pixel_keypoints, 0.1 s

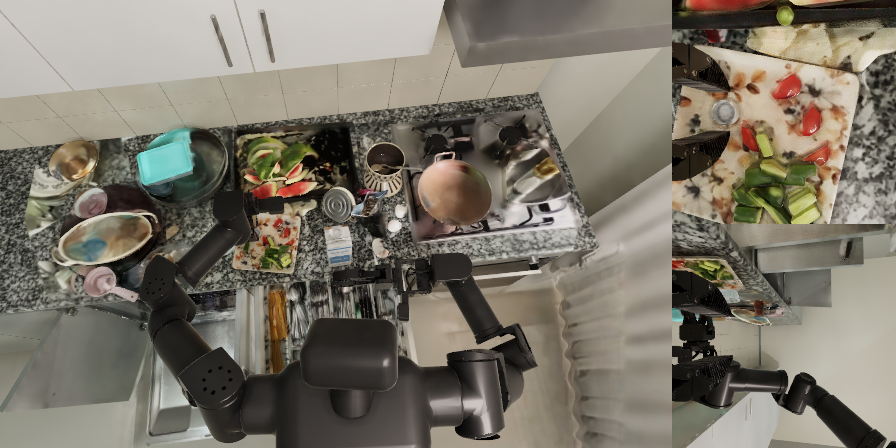R 2 158 1100, -100 4 1, -2 -38 -93, 44. L -279 23 1318, 1 38 93, 12 92 -37, 44. Camera 1262, -2 -38 -93

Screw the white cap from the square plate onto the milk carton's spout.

R542580500 L412491506420522507420501504
